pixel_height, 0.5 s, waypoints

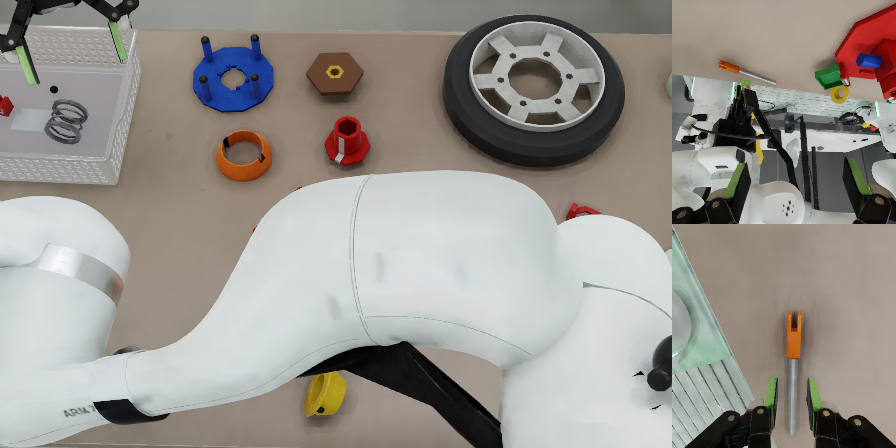R -306 811 253, -2 100 -2, 35 3 94, 26. L -252 590 482, 24 71 -67, 94 1 34, 79. Camera 861, -1 88 47, 100 1 0

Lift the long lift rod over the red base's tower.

R069383016500500500498 L081074271500500500501
